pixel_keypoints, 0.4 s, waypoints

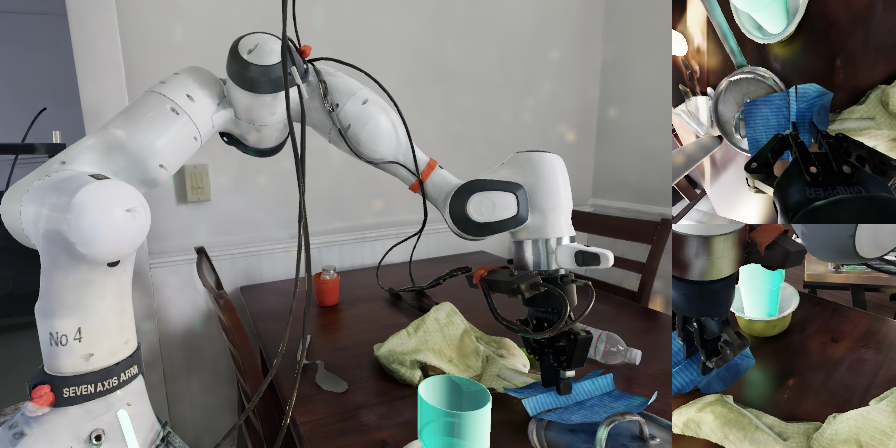R 329 237 630, 8 100 -5, -19 6 98, 28. Camera 475, -4 -98 -20

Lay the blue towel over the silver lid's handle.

R709616505734747488703726520
